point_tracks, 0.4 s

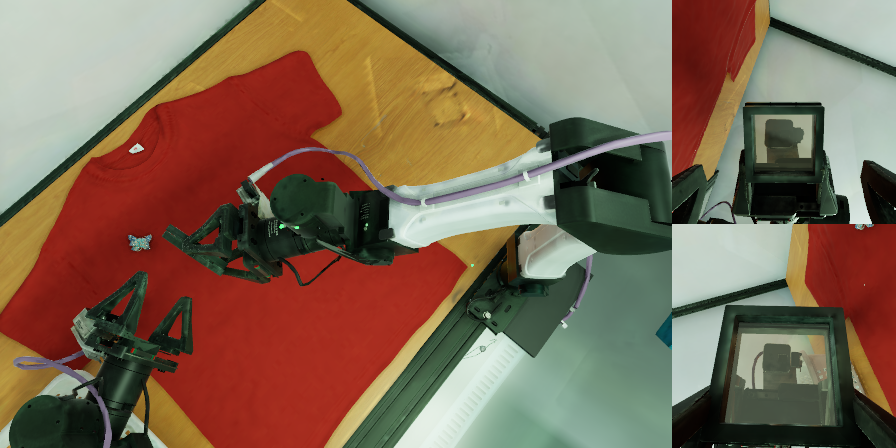R -175 43 584, -95 24 22, 31 45 84, 68. L -231 94 575, 31 -87 38, -31 -47 -83, 90. Camera 747, 0 -30 -95
0: (288.6, 235.2, 0.557)
1: (187.7, 241.9, 0.547)
2: (224.4, 267.6, 0.621)
10: (118.6, 385.4, 0.529)
11: (134.8, 279.1, 0.529)
12: (187.9, 307.0, 0.620)

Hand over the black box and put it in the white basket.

0: (288.7, 234.7, 0.557)
1: (188.9, 242.0, 0.549)
2: (223.0, 266.1, 0.618)
10: (118.7, 385.3, 0.529)
11: (134.7, 278.9, 0.529)
12: (188.4, 307.1, 0.621)
